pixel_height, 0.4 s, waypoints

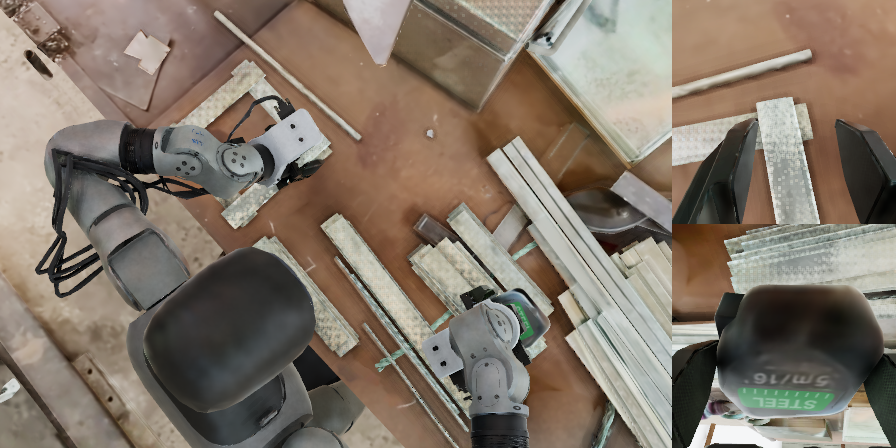R 217 971 33, 37 92 9, -41 8 91, 74. L -37 1035 282, 59 72 36, 50 3 -87, 44. Camera 1090, 0 99 17, 100 0 0

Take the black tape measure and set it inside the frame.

R467289124497432496481 L324157092508562495538
